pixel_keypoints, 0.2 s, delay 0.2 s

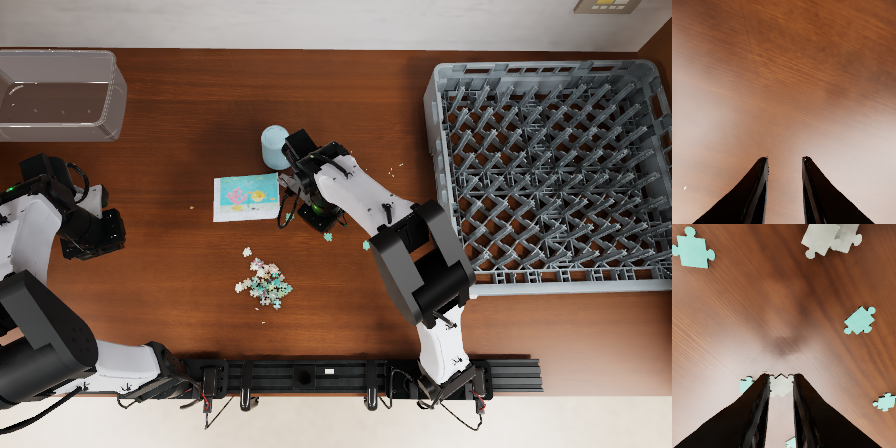R -17 -13 901, 1 31 95, 65 -73 23, 17. L -433 42 835, -3 31 95, 94 -32 13, 23. Camera 885, 1 -30 -95

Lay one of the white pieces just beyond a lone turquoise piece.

R490468498486505500496489498 L246505500293527501267539500
